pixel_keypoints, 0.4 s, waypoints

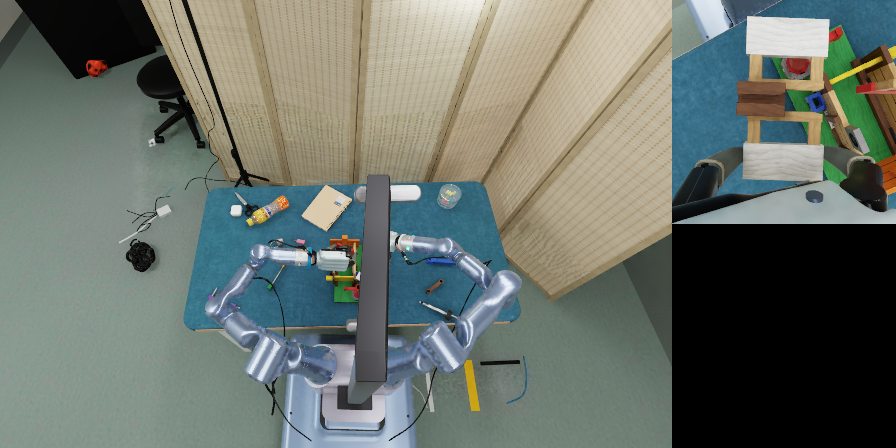R 155 128 1340, -8 70 71, -90 -36 25, 65, tips -5 56 135, -4 139 143, -12 86 85, -30 86 81, -49 91 78. L 32 96 1270, 39 -40 83, 90 37 -24, 65, tips -8 54 136, -8 139 145, 5 86 85, 23 87 81, 41 93 78. Camera 1403, -1 -49 -87

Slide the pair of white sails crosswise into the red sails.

R536508474536544481527538472t500500500i500500500r500500500l500500500 L496564500513542504503537496t500499500m500500500
